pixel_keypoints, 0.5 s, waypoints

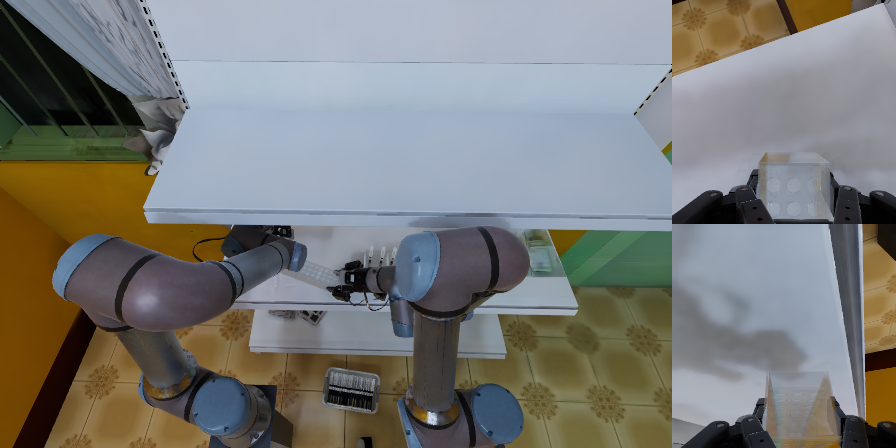R -9 190 1159, -71 14 69, -38 75 -54, 58. L -244 110 1213, -9 55 83, 39 -75 54, 58. Camera 1656, -2 -57 -82

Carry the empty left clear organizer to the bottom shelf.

R547612426518612418515628433 L437564417442586412438602427
